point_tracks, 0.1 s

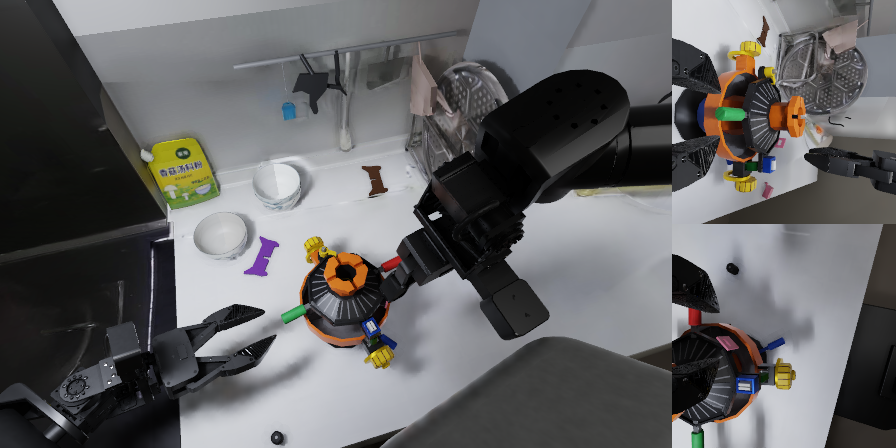R 112 101 588, -10 49 86, -87 38 -31, 47. L -117 167 611, 84 -26 48, 50 71 -49, 43. Camera 766, 0 -56 -83
0: (431.4, 256.4, 0.484)
1: (423.9, 279.2, 0.598)
2: (389.4, 297.5, 0.577)
10: (189.6, 357.6, 0.553)
11: (272.8, 342.8, 0.595)
12: (257.2, 310.3, 0.626)

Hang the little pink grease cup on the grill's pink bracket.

0: (466.2, 250.7, 0.498)
1: (448.2, 271.4, 0.614)
2: (415.5, 288.3, 0.592)
10: (189.6, 357.5, 0.553)
11: (272.8, 342.6, 0.595)
12: (257.2, 310.2, 0.626)
